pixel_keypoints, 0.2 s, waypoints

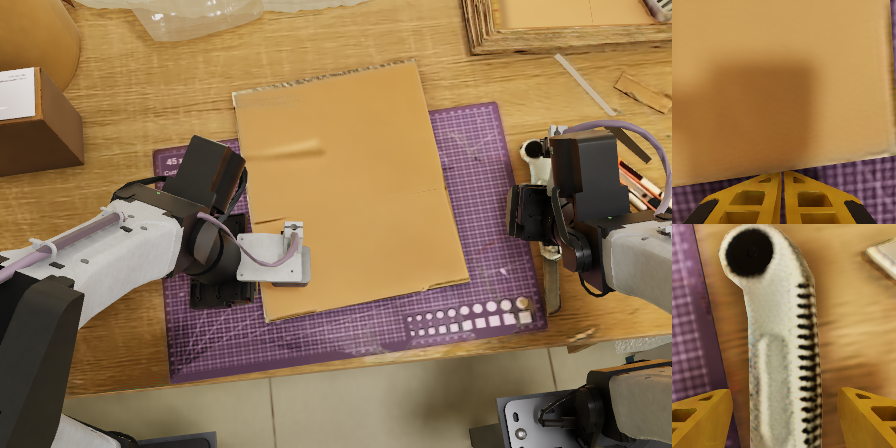R 260 -22 888, 5 -18 98, 100 4 -4, 53. L -104 65 873, 28 29 91, 3 95 -31, 0. Camera 868, -3 -30 -95

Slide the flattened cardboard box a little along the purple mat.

R737502504683476503737478504 L385552496427600497426576497
